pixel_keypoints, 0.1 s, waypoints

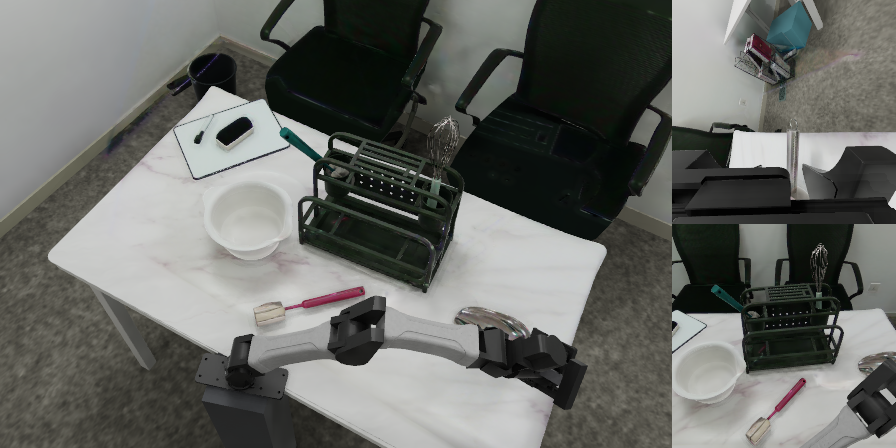R 445 277 1312, 76 14 63, -30 94 14, 60. Camera 1302, 0 -59 -81

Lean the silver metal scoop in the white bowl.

R676694522713671525697724524
